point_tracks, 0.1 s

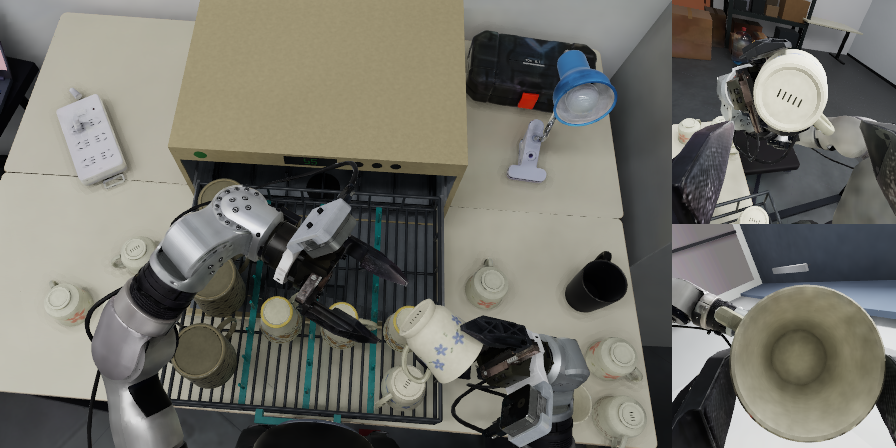R 112 121 557, -84 -23 -49, 53 -56 -64, 66. L 48 83 559, 85 51 -11, -48 67 -57, 71. Camera 958, 0 -40 -92
0: (527.6, 358.1, 0.616)
1: (420.8, 361.5, 0.585)
2: (476.9, 325.6, 0.530)
10: (283.5, 245.1, 0.573)
11: (363.5, 341.7, 0.533)
12: (401.9, 273.9, 0.585)

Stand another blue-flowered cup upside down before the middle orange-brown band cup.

0: (523.7, 356.2, 0.616)
1: (422.4, 359.2, 0.577)
2: (468.8, 330.3, 0.532)
10: (283.4, 245.1, 0.573)
11: (363.5, 341.7, 0.533)
12: (402.0, 273.8, 0.585)
